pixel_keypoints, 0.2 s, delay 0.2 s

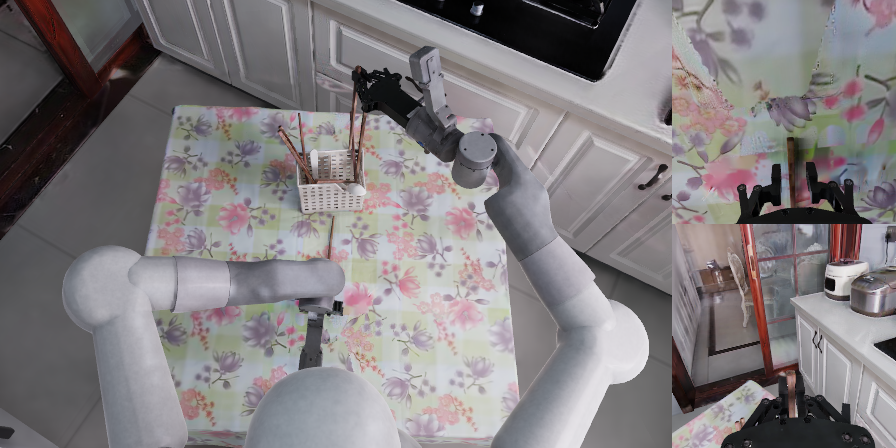R 43 -262 1001, -69 -63 35, 72 -61 32, 7. L -31 187 1220, 0 33 94, -100 -9 3, 24. Camera 1243, 1 -40 -92

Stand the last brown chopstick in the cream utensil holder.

R569361548519311548526303546 L484615511478631510495633510
